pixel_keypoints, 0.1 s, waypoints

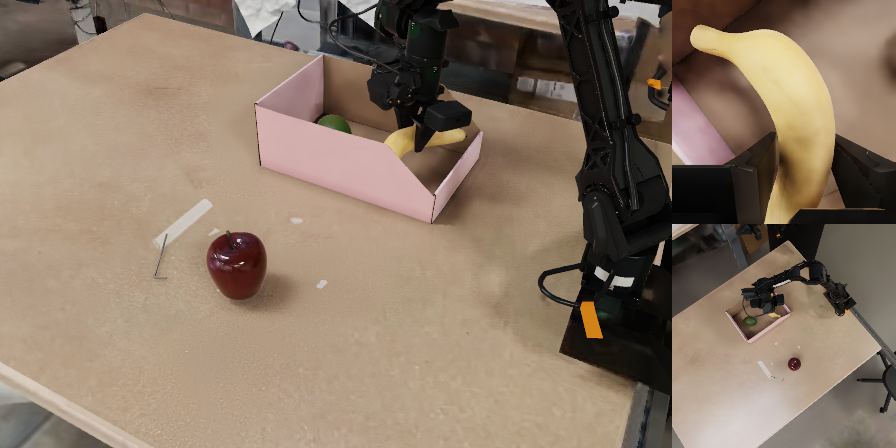R 121 -132 1038, -7 81 58, -50 -53 69, 34. Camera 607, 2 -78 -63

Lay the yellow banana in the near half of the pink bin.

R585289517582402521568385511
